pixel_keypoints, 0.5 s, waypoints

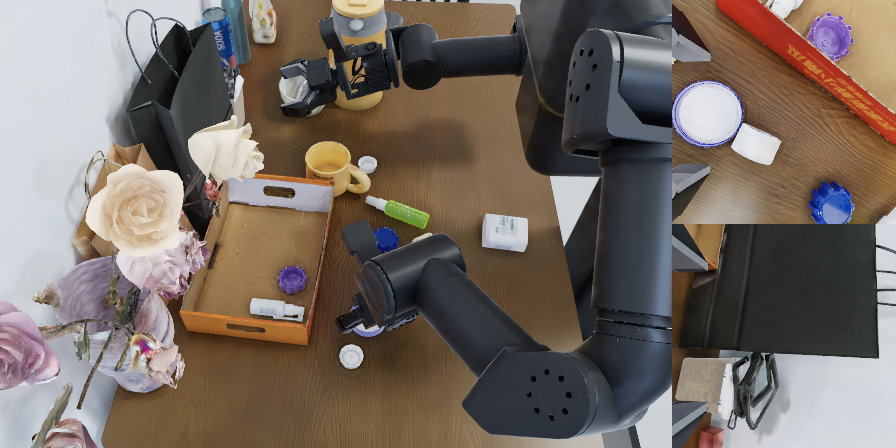R -123 -268 1203, -96 21 17, -7 -80 59, 107. L 59 162 1040, -15 34 93, 90 -35 27, 92. Camera 950, -1 -61 -79

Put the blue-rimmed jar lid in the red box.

L546616519559620518502657517
